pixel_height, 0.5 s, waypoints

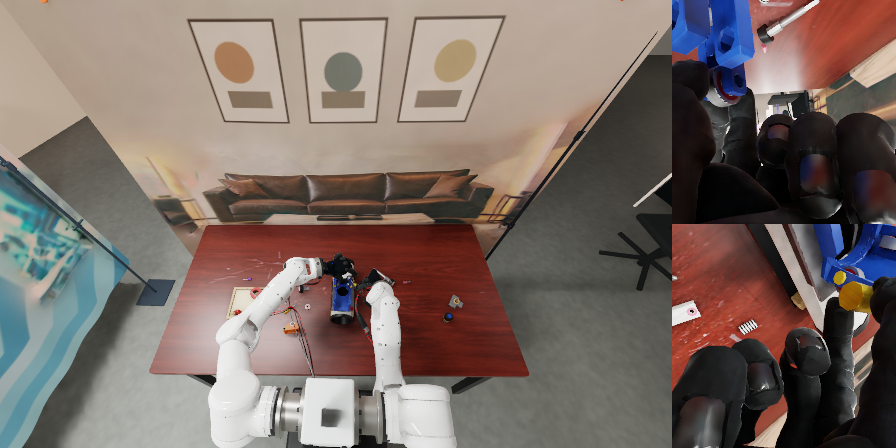R 72 1083 546, -88 46 15, -46 -72 -51, 10, tips -46 -144 166, -21 -159 155, -30 -151 102, -14 -149 95, -3 -130 70. L 43 1084 583, 49 83 -26, 76 -26 60, 22, tips -23 138 200, -8 160 188, -1 133 118, 2 131 100, 14 126 83. Camera 1282, -1 77 63, 100 2 0

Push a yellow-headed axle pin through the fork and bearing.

R355283201500500500493t500500500i500500500l500500500 L350279198500500500493t499500500i500501500r500500500l500500500
